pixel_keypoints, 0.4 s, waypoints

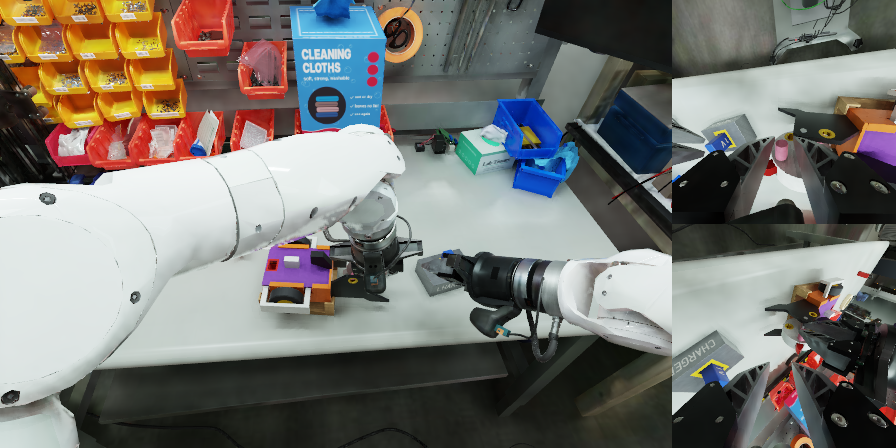R 171 74 639, -59 -2 80, -74 -39 -55, 26. L 78 85 670, 16 50 85, -99 6 15, 21. Camera 658, 0 -69 -73

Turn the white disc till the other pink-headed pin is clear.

R663577500607571502589556498 L531515486523562489546560491
